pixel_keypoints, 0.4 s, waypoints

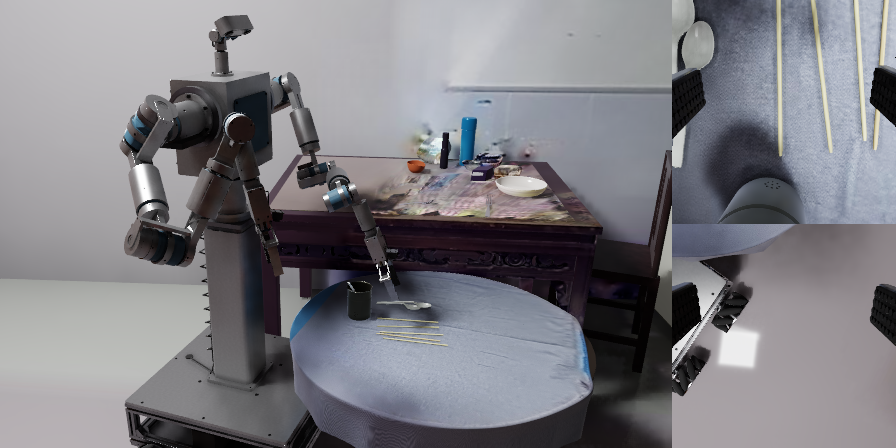R -145 111 1474, 22 93 29, 26 23 -94, 93. L 191 217 1914, 38 88 27, -15 35 -93, 91. Camera 960, 0 -94 -34

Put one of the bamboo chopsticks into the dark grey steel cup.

R428499500437558500445579500 L546587519557648517559621521
